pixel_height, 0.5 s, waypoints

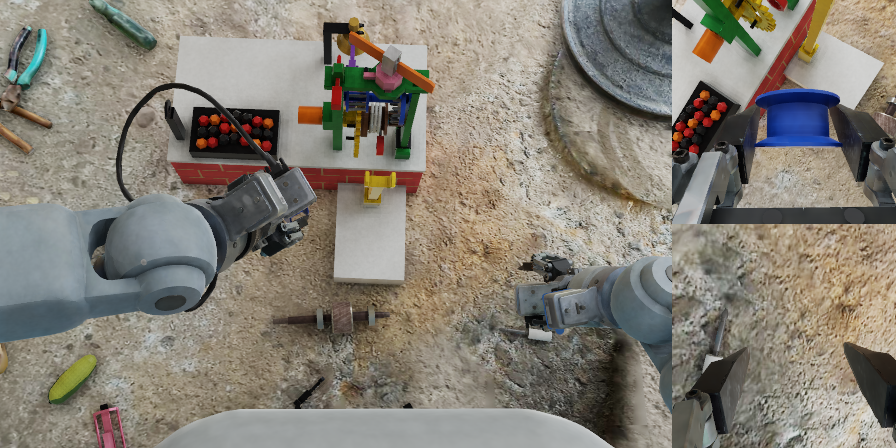R 282 1114 197, -25 94 21, -15 -25 96, 63. L -52 892 269, 34 84 42, 52 21 -83, 46. Camera 1201, 0 97 26, 100 0 0

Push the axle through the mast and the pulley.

R569330067471526534501 L350193350500550509455
